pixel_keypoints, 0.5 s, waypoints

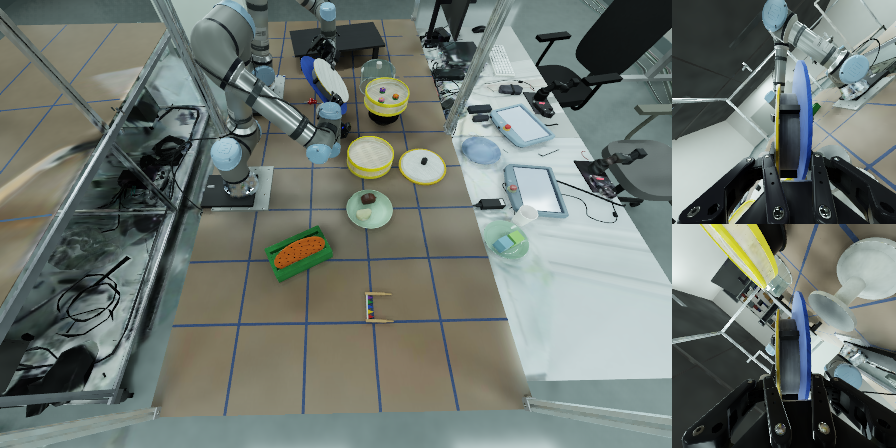R -28 -551 1164, -2 -87 49, -72 35 60, 45. L -33 -718 1258, 2 87 -49, -72 36 60, 44. Camera 998, -1 -49 -87

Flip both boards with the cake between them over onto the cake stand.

R494331478496303493491304464 L492243481490265467495263494
